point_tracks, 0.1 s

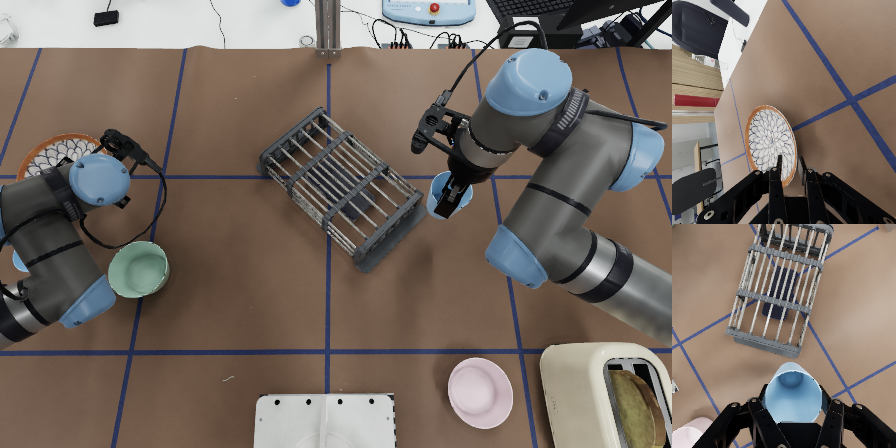R 214 -56 695, 0 34 94, 50 -81 30, 77. L -523 -84 794, -57 -5 82, 65 58 49, 30. Camera 791, 1 -35 -94
0: (471.1, 162.4, 0.582)
1: (438.2, 214.9, 0.681)
2: (459.3, 174.4, 0.710)
10: (95.9, 182.6, 0.696)
11: (105.0, 192.4, 0.806)
12: (82.5, 177.7, 0.782)

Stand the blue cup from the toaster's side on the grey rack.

0: (423.4, 125.9, 0.556)
1: (397.4, 184.1, 0.656)
2: (419.0, 147.0, 0.682)
10: (95.8, 182.6, 0.696)
11: (104.9, 192.3, 0.806)
12: (82.6, 177.8, 0.782)
